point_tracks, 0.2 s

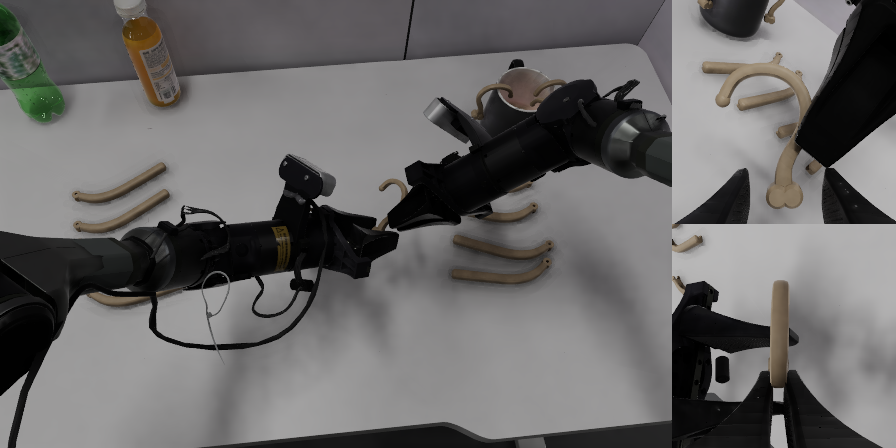R 77 -8 689, -73 41 56, 67 25 69, 6. L 49 11 704, 83 -9 54, 53 41 -74, 38. Camera 714, 0 -49 -87
0: (491.4, 170.5, 0.622)
1: (395.3, 214.2, 0.680)
2: (408.5, 220.0, 0.698)
10: (288.7, 244.6, 0.639)
11: (391.2, 243.8, 0.683)
12: (362.9, 223.2, 0.726)

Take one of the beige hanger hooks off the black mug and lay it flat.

0: (491.5, 170.6, 0.622)
1: (396.9, 215.1, 0.682)
2: (407.1, 219.5, 0.695)
10: (288.7, 244.7, 0.639)
11: (389.9, 242.9, 0.685)
12: (364.0, 224.3, 0.724)
